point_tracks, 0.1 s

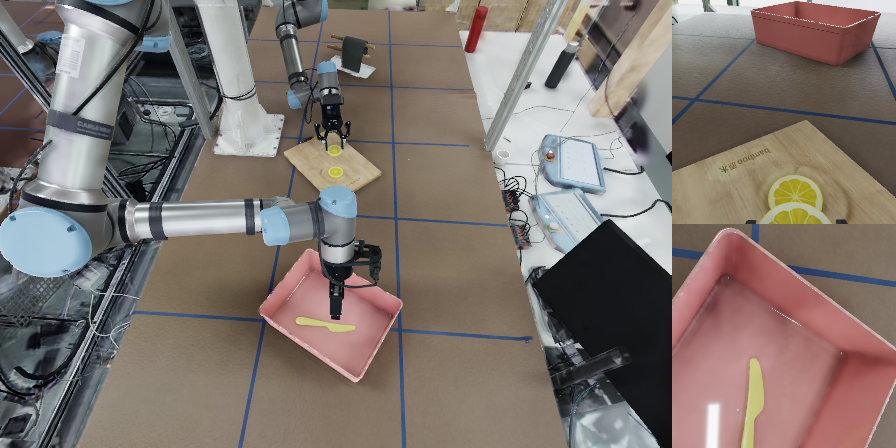R 2 203 868, -1 82 57, -4 57 -82, 87. L -6 -291 1321, 9 100 -2, -99 9 -7, 57. Camera 996, 0 -57 -82
0: (337.3, 269.2, 0.799)
1: (337.7, 289.2, 0.911)
2: (336.0, 321.8, 0.824)
10: (331.6, 116.9, 1.323)
11: (324.6, 148.7, 1.318)
12: (344.5, 147.2, 1.323)

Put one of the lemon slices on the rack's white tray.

0: (337.3, 269.2, 0.799)
1: (337.7, 289.1, 0.912)
2: (336.0, 321.9, 0.824)
10: (325.1, 108.1, 1.351)
11: (327.0, 138.9, 1.349)
12: (336.2, 137.3, 1.354)
